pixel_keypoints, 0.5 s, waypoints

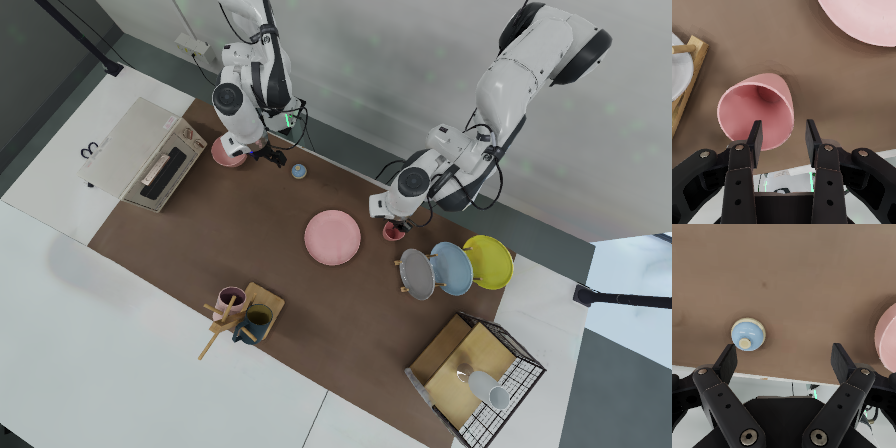R -246 -227 869, 0 18 98, -95 -31 6, 88. L 199 -6 859, 8 25 96, -70 -68 23, 42. Camera 967, 0 -22 -98

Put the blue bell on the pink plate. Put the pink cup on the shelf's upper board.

R443383561464414551438401553 L561480498549488497559502500
